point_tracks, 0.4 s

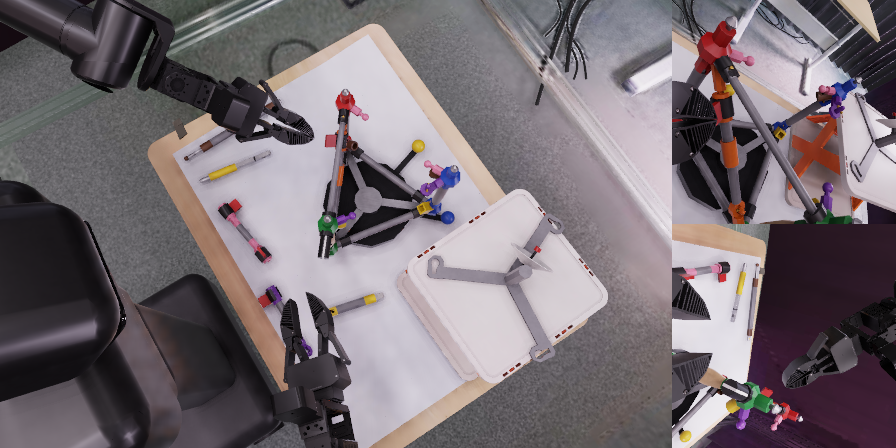R -53 127 885, -23 -85 47, 90 -37 -23, 27. L -53 -152 942, 80 27 53, -43 87 22, 0. Camera 1102, 0 -25 -97
0: (318.7, 378.0, 0.829)
1: (289.5, 309.0, 0.891)
2: (315.6, 298.9, 0.880)
10: (241.7, 107.2, 0.878)
11: (302.5, 139.4, 0.944)
12: (307.5, 128.6, 0.940)

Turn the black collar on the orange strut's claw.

0: (318.7, 378.0, 0.828)
1: (289.1, 309.1, 0.891)
2: (316.0, 298.8, 0.880)
10: (254.7, 113.6, 0.886)
11: (313.9, 145.2, 0.953)
12: (319.1, 134.3, 0.948)
